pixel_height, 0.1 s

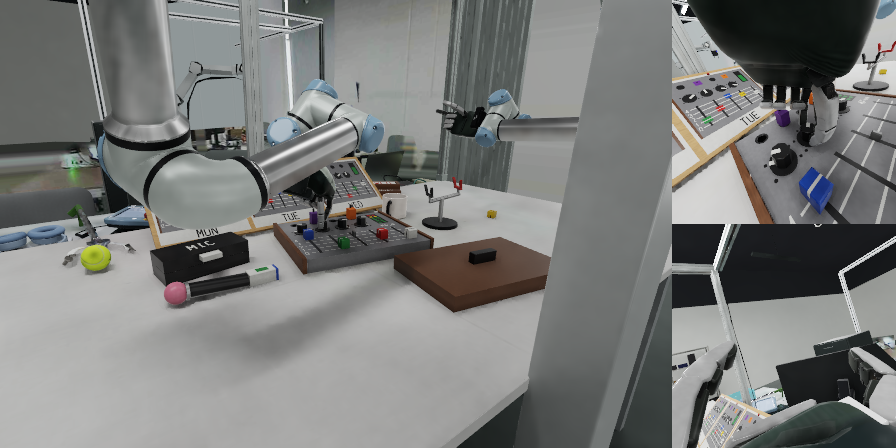R 475 3 1702, -92 -37 9, -2 27 96, 94, tips 37 78 213, 34 190 206, 11 102 144, -14 105 142, -31 108 141. L -43 337 1046, 0 100 0, 12 0 99, 37, tips -31 94 213, -32 145 213, -14 98 148, 10 103 143, 26 109 141. Camera 398, 0 31 95, 100 0 0

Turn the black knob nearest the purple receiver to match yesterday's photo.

Rm500500500 L322224061500500500492t500500500i500497499
